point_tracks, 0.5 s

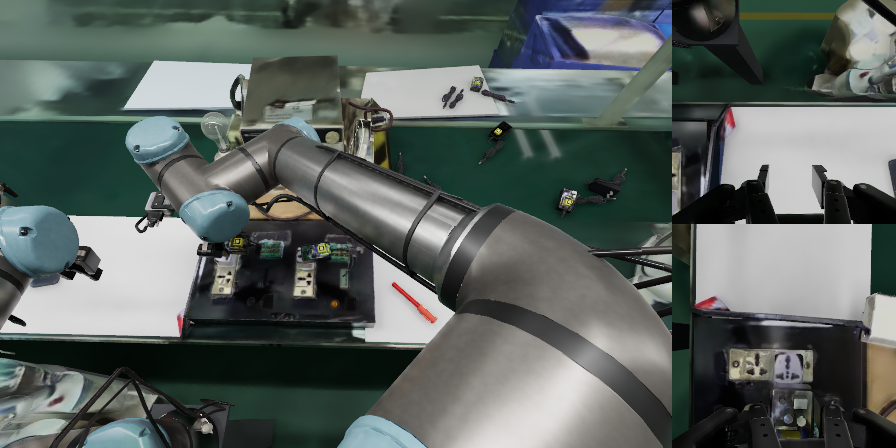R -246 43 681, 0 52 86, 2 -86 52, 42. L -486 95 586, 0 53 85, -100 -2 1, 46. Camera 755, 0 -53 -85
0: (206.1, 214.3, 0.578)
1: (222.8, 256.2, 0.665)
2: (228.6, 231.4, 0.697)
10: (29.7, 243.9, 0.484)
11: (65.9, 272.8, 0.587)
12: (99.7, 273.7, 0.586)

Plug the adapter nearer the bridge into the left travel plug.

0: (205.1, 217.7, 0.590)
1: (223.7, 250.0, 0.688)
2: (225.7, 241.7, 0.699)
10: (29.8, 244.0, 0.484)
11: (66.2, 272.8, 0.587)
12: (99.5, 273.7, 0.586)
